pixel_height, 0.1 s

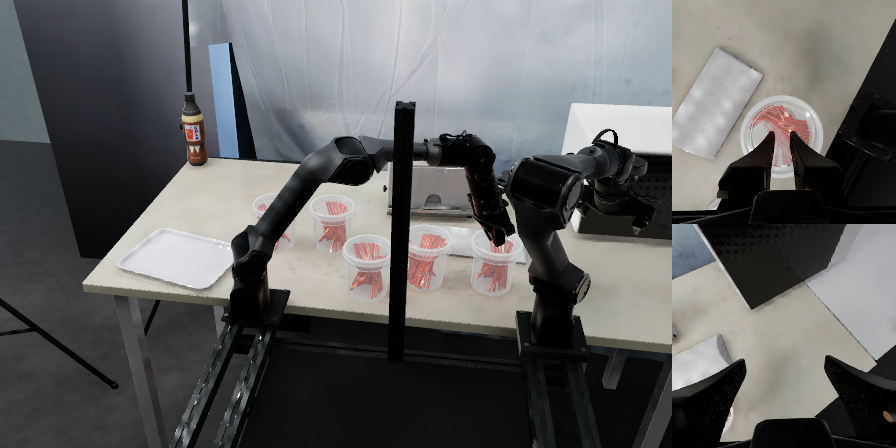R 574 644 1089, 38 81 44, 76 0 -65, 100. L 349 708 1116, 32 94 8, 30 -2 -95, 20. Camera 836, 0 52 86, 100 0 0

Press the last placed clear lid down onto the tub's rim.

R611218193500500500500 L497240123501500500501
